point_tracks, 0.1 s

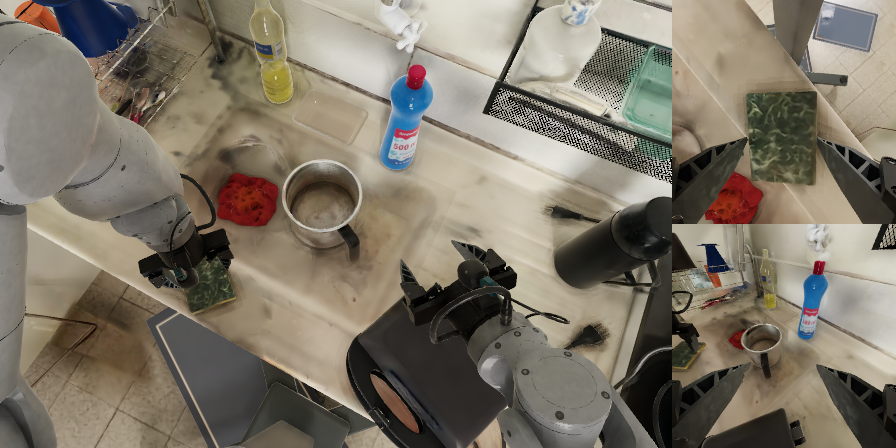R 133 44 604, -30 -54 79, 94 -33 13, 78. L -237 88 763, 8 52 85, -92 37 -15, 80. Camera 867, 0 -36 -93
0: (478.3, 316.1, 0.510)
1: (398.5, 267.4, 0.598)
2: (461.9, 244.0, 0.611)
10: (175.6, 240.4, 0.662)
11: (175.0, 284.8, 0.756)
12: (229.1, 262.8, 0.771)

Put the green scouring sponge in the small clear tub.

0: (478.2, 316.0, 0.509)
1: (398.2, 267.5, 0.597)
2: (462.1, 243.9, 0.611)
10: (178.6, 243.4, 0.670)
11: (188.3, 282.6, 0.767)
12: (220.6, 269.4, 0.776)
